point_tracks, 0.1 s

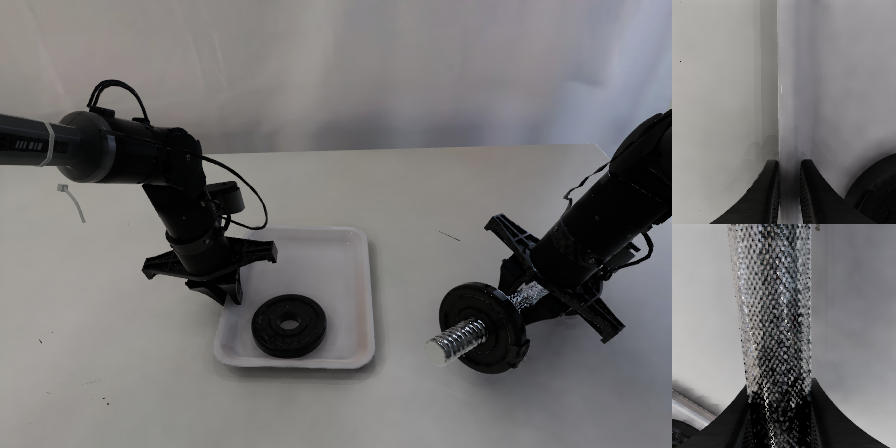R 203 100 517, -32 70 64, 56 68 -47, 25. L -140 92 594, 18 69 70, 98 -13 -12, 11. Camera 462, -4 -79 -61
0: (581.5, 240.8, 0.440)
1: (498.0, 296.3, 0.528)
2: (526.6, 326.3, 0.507)
10: (193.7, 231.4, 0.511)
11: (241.4, 291.9, 0.592)
12: (218.8, 294.7, 0.596)

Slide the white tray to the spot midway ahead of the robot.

0: (593.0, 240.9, 0.449)
1: (520.3, 296.8, 0.540)
2: (531.4, 310.7, 0.529)
10: (196.1, 216.5, 0.530)
11: (237.6, 281.7, 0.607)
12: (224.5, 281.0, 0.612)
